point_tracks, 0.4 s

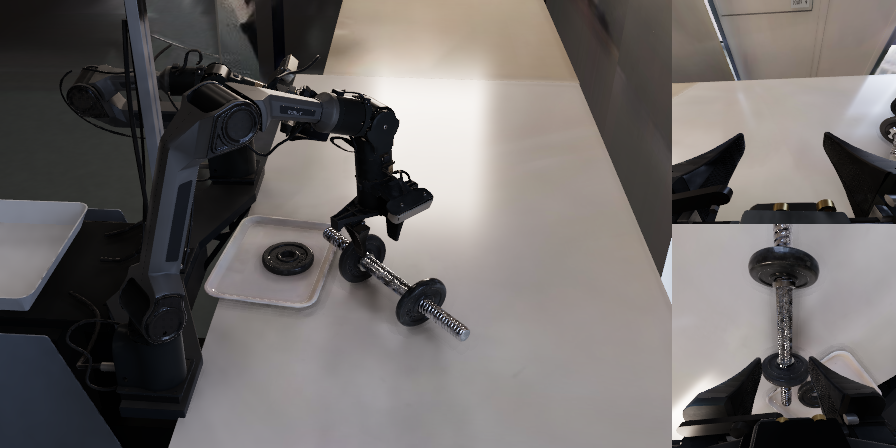R 68 27 1332, 6 81 58, -80 38 -46, 61. L -23 -202 1601, 93 33 15, -7 57 -82, 100. Camera 841, 0 -85 -53
0: (375.0, 178.5, 1.263)
1: (396.4, 231.0, 1.350)
2: (357.9, 250.4, 1.313)
10: (266.9, 99.8, 1.582)
11: (321.9, 136.0, 1.551)
12: (326.8, 107.8, 1.650)

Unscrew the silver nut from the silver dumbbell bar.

0: (376.3, 210.2, 1.302)
1: (395.6, 260.6, 1.388)
2: (357.6, 279.1, 1.350)
10: (268.9, 94.1, 1.571)
11: (322.0, 133.4, 1.540)
12: (329.3, 105.0, 1.637)
